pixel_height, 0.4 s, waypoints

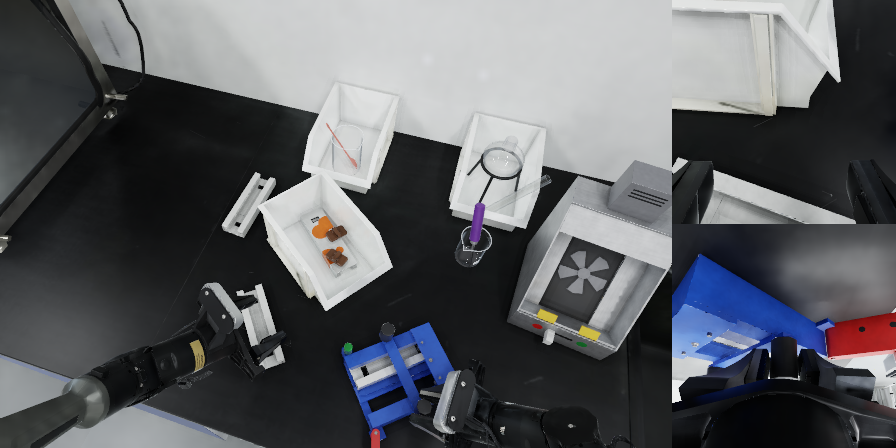R 138 723 128, -66 70 29, -39 1 -92, 22. L -118 713 265, 67 51 55, 63 1 -78, 64. Camera 790, 0 84 54, 100 -1 0

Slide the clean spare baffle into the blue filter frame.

R426408067500501500478 L226240069499453501501
